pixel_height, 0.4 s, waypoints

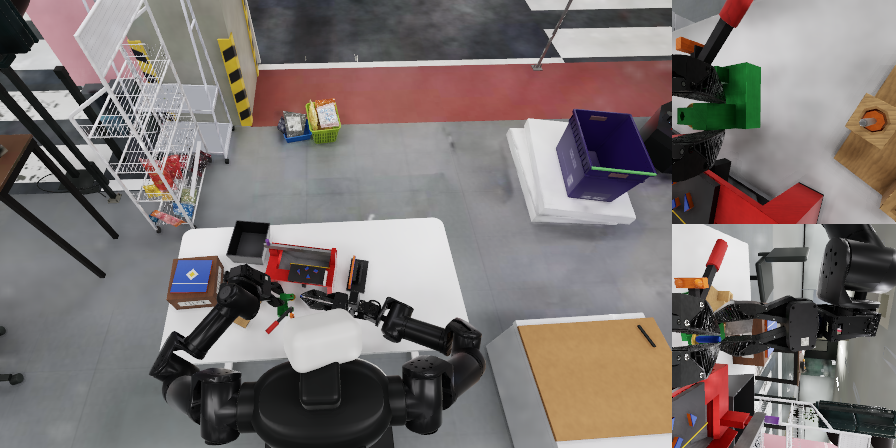R -118 1263 505, -96 7 27, 26 -7 96, 7. L -204 1314 520, 43 90 5, -10 0 100, 26. Camera 1424, 0 84 55, 100 0 0

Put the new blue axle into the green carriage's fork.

R294294153496507514493 L282298111500500500489
